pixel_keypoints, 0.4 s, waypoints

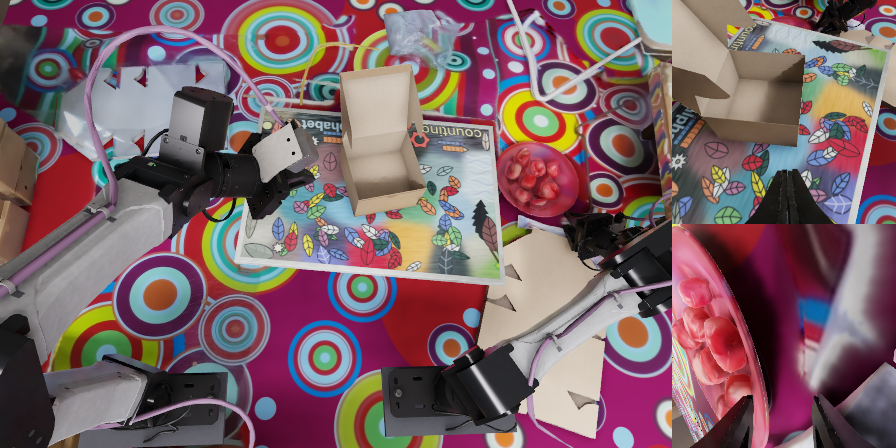R 554 -7 1032, -25 -43 87, 13 87 47, 30. L -45 -67 637, 75 -4 66, 34 88 -33, 0. Camera 944, 7 -37 -93

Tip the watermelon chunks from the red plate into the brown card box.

R766523506728470497725496501 L396428500472440500468423500
